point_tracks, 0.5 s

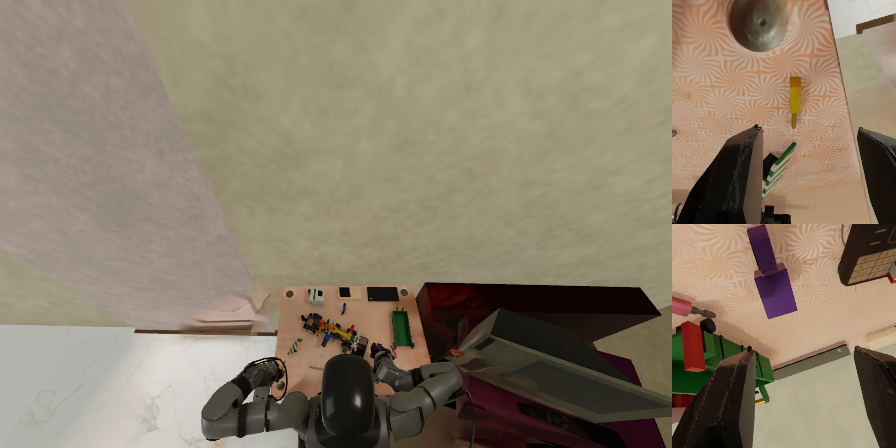R 168 475 1012, 3 2 100, -90 -44 3, 46. L -219 537 963, 5 43 90, -95 -25 17, 44. Camera 1145, 2 -64 -77
0: (384.6, 363.7, 0.892)
1: (387.4, 351.6, 1.011)
2: (371.9, 343.7, 1.013)
10: (266.8, 373.6, 0.855)
11: (268.3, 367.7, 0.968)
12: (284.2, 373.9, 0.957)

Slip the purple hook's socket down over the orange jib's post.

0: (382.3, 371.0, 0.892)
1: (387.6, 356.4, 1.009)
2: (371.2, 351.1, 1.014)
10: (267.0, 373.7, 0.854)
11: (268.7, 368.0, 0.968)
12: (284.9, 374.2, 0.956)
